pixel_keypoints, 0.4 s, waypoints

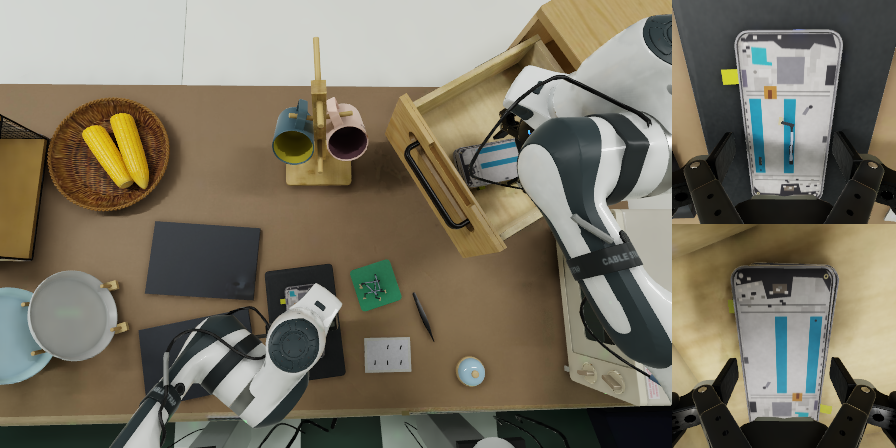R 316 -119 684, -3 16 99, -21 -97 15, 88. L -74 226 829, -5 18 98, 99 -11 7, 87. Camera 873, 3 -16 -99

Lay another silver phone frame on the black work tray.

R705367500675440502661372498 L466655511492642509446651511
